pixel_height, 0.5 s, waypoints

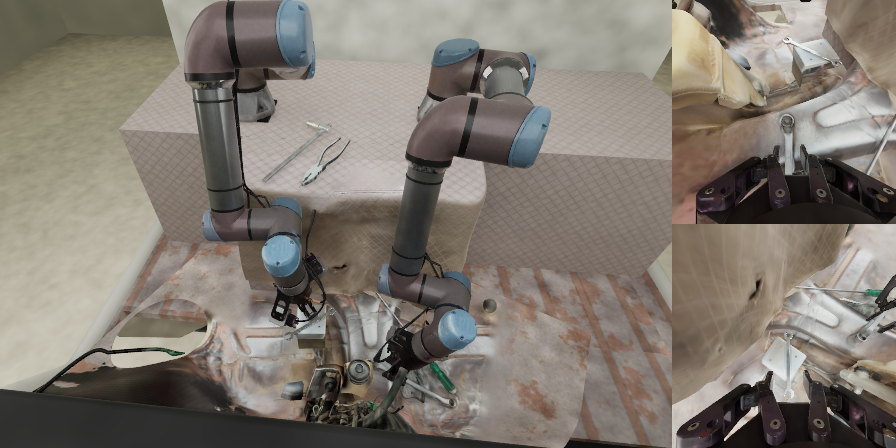R -85 910 595, 10 97 20, 56 11 -82, 49. L 145 1017 475, -38 91 13, 32 0 95, 36. Camera 1113, 0 70 71, 100 0 0

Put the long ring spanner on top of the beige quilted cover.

R305308203500500500501 L389369090
